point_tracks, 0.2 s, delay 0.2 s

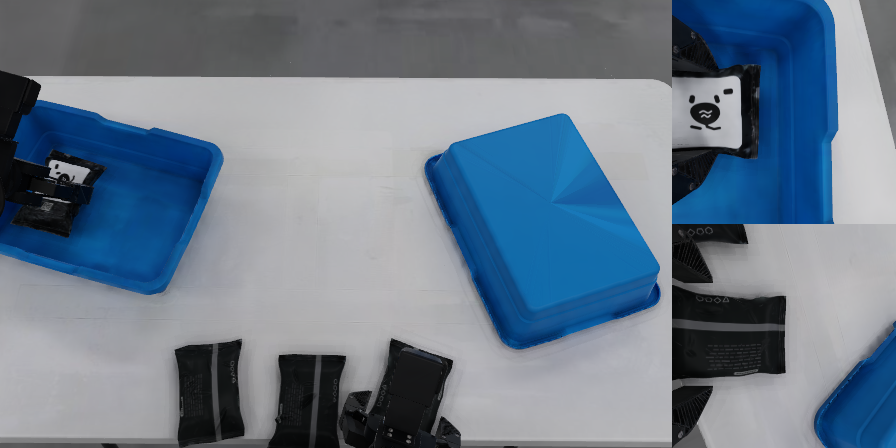R 85 235 810, 18 -6 98, 94 30 -15, 89. L -398 -54 953, 11 3 99, 96 27 -11, 66. Camera 845, 0 -46 -89
0: (395.3, 449.4, 0.693)
1: (362.5, 396.4, 0.819)
2: (446.1, 426.5, 0.802)
10: (17.2, 179.1, 0.834)
11: (92.7, 195.1, 0.948)
12: (39.7, 179.5, 0.958)

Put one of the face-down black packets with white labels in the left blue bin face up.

0: (396.4, 445.7, 0.702)
1: (364.0, 393.7, 0.828)
2: (446.7, 423.7, 0.811)
10: (22.1, 183.1, 0.843)
11: (84.0, 194.8, 0.959)
12: (56.7, 186.8, 0.965)
